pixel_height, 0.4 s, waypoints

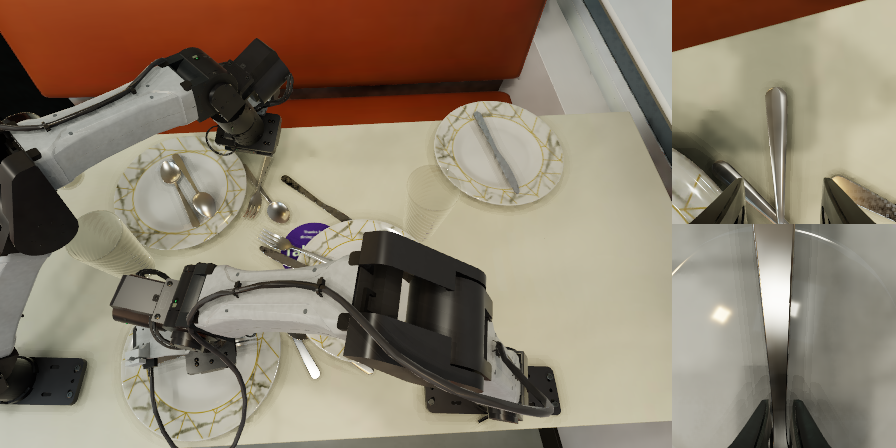R -209 655 106, -24 97 -5, -23 -1 97, 12. L -151 615 464, 6 94 33, 98 1 -19, 38. Camera 688, -2 90 44, 100 2 0

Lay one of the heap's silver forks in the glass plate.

R213346031499500499488 L261145073500500500501
